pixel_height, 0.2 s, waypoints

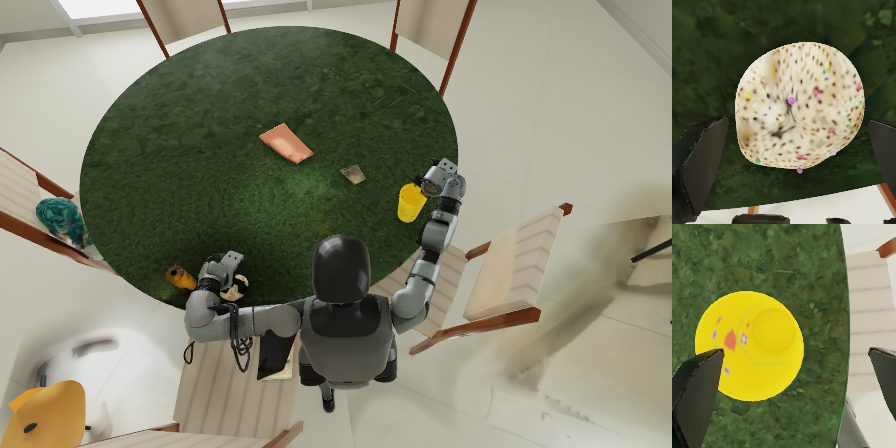R 271 851 570, 15 92 37, 75 14 -65, 81. L -347 995 320, 4 99 12, 93 0 -36, 81. Camera 1029, -2 88 48, 100 2 0

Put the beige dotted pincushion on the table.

R429193178500500500501 L231285051499501501501
